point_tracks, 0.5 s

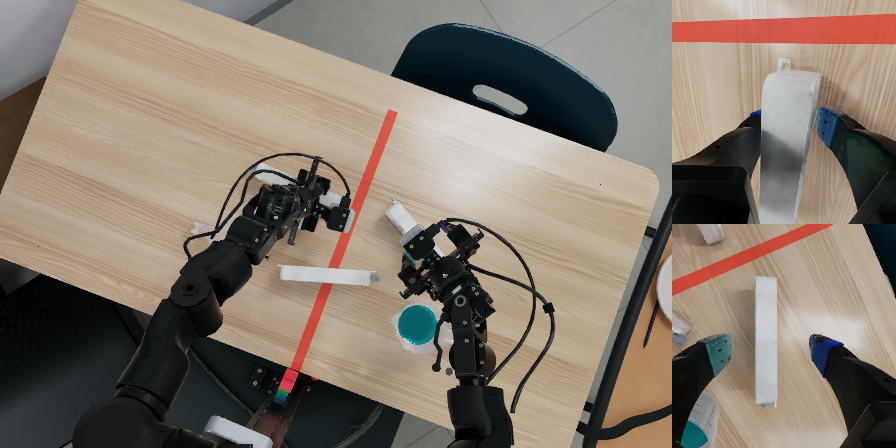R 154 26 1166, -22 -50 84, 75 -64 -18, 65. L -27 -50 1273, 36 -11 93, -31 92 23, 33. Camera 1299, -2 -6 -100
0: (449.9, 277.8, 1.065)
1: (406.1, 254.1, 1.174)
2: (443.9, 223.2, 1.158)
10: (295.8, 203.0, 1.162)
11: (317.8, 210.6, 1.279)
12: (326.2, 184.8, 1.267)

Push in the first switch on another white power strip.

0: (449.8, 277.8, 1.066)
1: (406.1, 254.2, 1.174)
2: (443.7, 223.3, 1.159)
10: (285.7, 198.5, 1.112)
11: (306.3, 215.1, 1.233)
12: (320.6, 170.6, 1.213)
